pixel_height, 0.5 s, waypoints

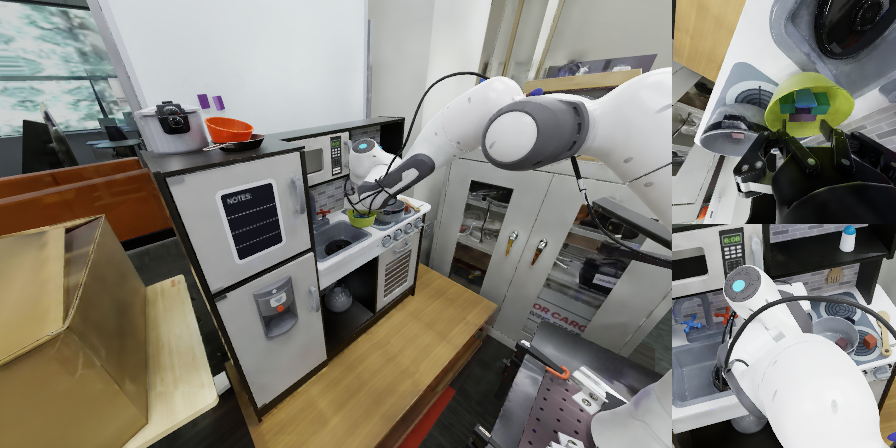R 85 436 902, 4 87 50, -98 -5 17, 62. Camera 479, -3 48 88, 100 5 0

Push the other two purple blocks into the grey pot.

R362214031500498499499
